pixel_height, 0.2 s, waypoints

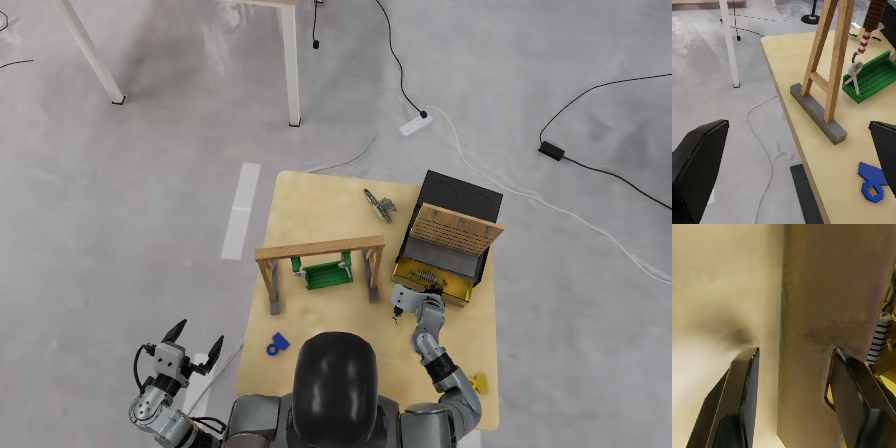R 255 1048 285, 19 83 53, 29 -56 78, 35. L -257 898 162, 38 26 89, 92 -3 -39, 82. Camera 1073, 2 91 42, 100 -2 0

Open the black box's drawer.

R427299024499500500499 L202332174
